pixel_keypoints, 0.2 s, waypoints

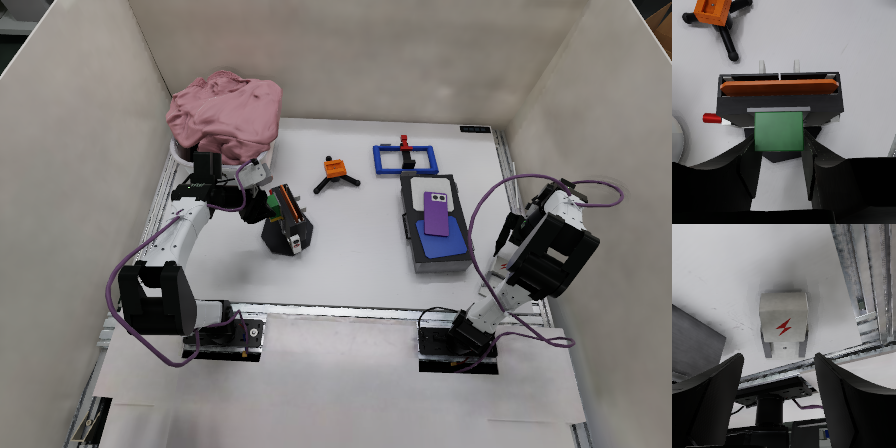R 484 92 1004, -3 50 87, 85 46 -23, 70. L -174 -46 948, 77 -4 64, 43 78 -46, 38. Camera 988, 2 -48 -87

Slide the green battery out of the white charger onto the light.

R694520500 L392478505437486513432468504
